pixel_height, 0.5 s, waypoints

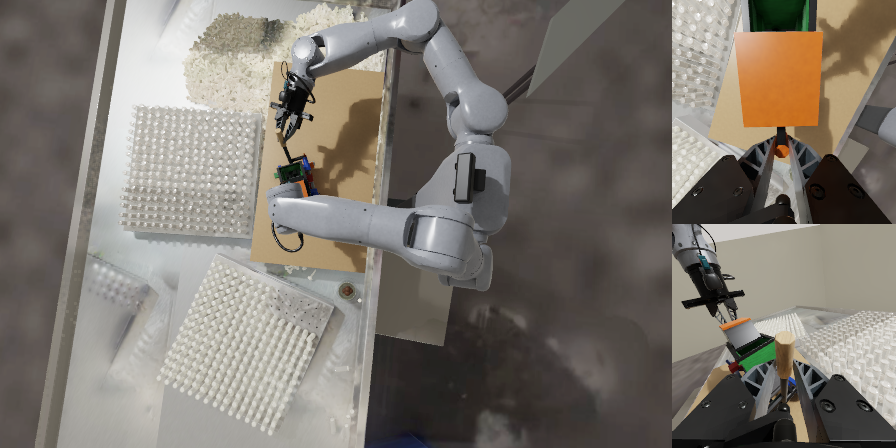R -164 917 320, -36 21 -91, -87 26 41, 18. L -95 901 80, 0 100 3, 96 -1 27, 14. Camera 1167, 0 100 7, 100 0 0

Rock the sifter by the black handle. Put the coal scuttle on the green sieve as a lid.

R282139250500500500482 L300206267500500500486
